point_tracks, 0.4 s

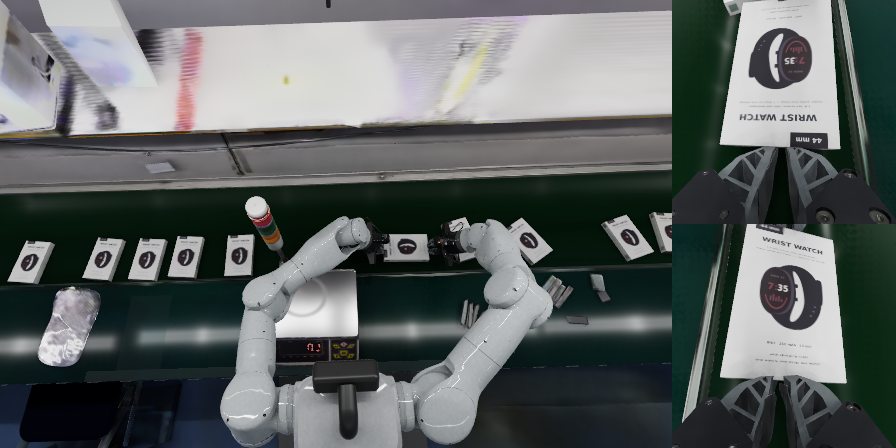R 344 89 1272, -47 20 86, -1 -98 22, 7. L 168 88 1279, 51 25 82, 3 95 -30, 6. Camera 1267, -2 -41 -91
0: (455.6, 243.4, 1.169)
1: (430.6, 252.0, 1.269)
2: (430.1, 244.6, 1.275)
10: (367.3, 241.2, 1.180)
11: (381.9, 251.4, 1.275)
12: (381.4, 244.5, 1.283)

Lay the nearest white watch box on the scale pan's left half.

0: (452.6, 243.7, 1.160)
1: (427.2, 252.3, 1.259)
2: (426.7, 245.0, 1.265)
10: (366.7, 242.0, 1.167)
11: (382.1, 252.3, 1.261)
12: (381.7, 245.3, 1.269)
